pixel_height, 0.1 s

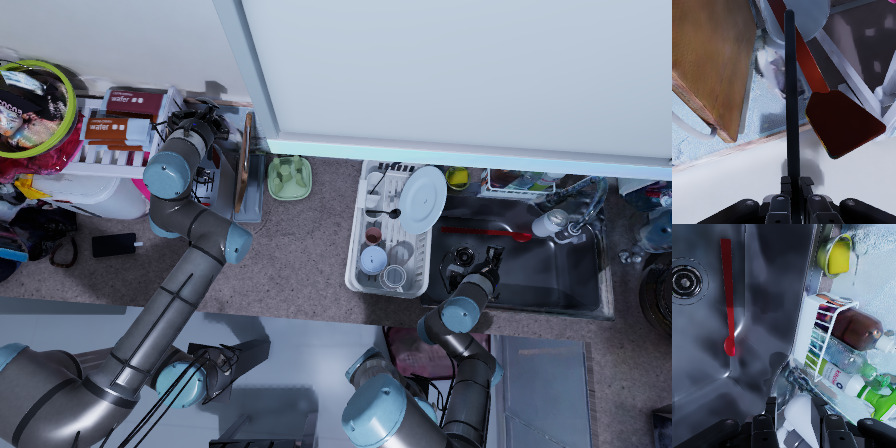R 463 1060 169, 60 57 56, -6 -67 74, 31. L -312 836 484, -1 62 79, -93 -29 22, 10. Camera 1472, 0 97 24, 100 0 0

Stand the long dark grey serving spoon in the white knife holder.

R499255412500500500499 L210120611500500500490
